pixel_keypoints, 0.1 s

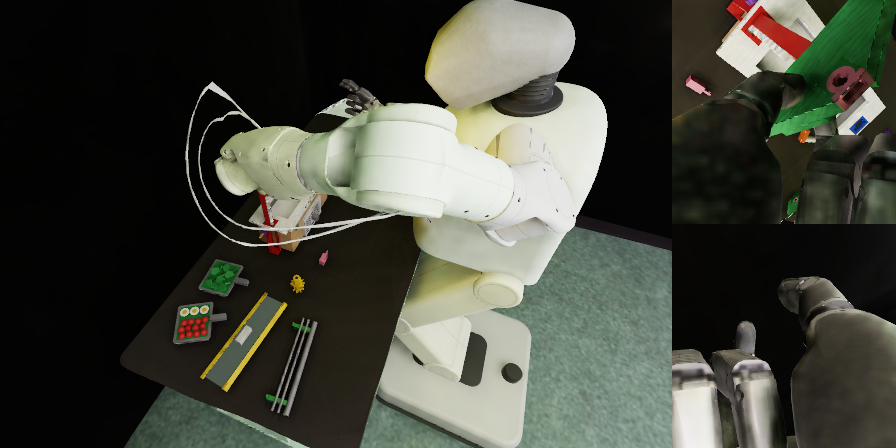R 24 -488 1220, -81 -52 -28, 24 13 -96, 31, tips -33 -76 200, -29 -113 199, -15 -76 100, 4 -80 92, 22 -87 79. L -161 -100 839, -42 36 83, 38 -76 52, 14, tips -30 93 191, -30 114 191, -12 79 98, 5 80 91, 24 86 80. Camera 863, 0 -65 -76

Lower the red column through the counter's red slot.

R534323500505295504509288496t500500500i500500500l500500500 L448401504436436499432444508t500500500i500500500m500500500r500500500
